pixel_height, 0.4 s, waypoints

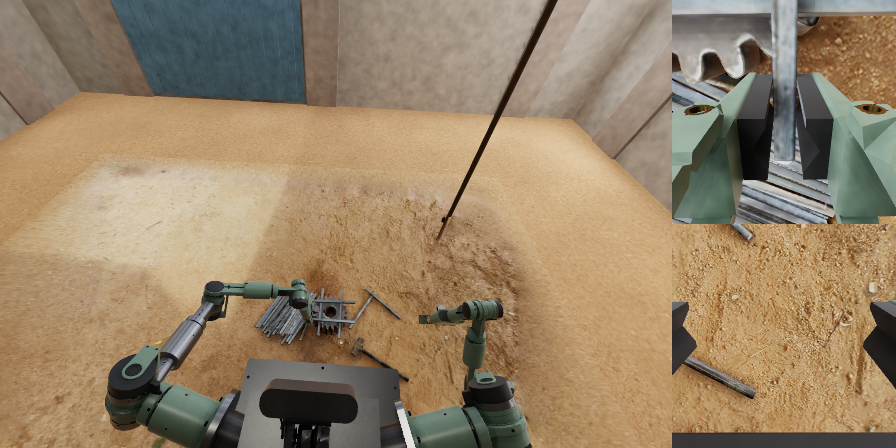R 441 1126 468, 0 96 28, 100 1 -5, 75. L -88 1312 560, 11 99 1, -6 1 -100, 11. Camera 1422, 2 74 67, 100 -3 0

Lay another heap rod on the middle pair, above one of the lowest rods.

R433322297500500500500 L311318111499500500520
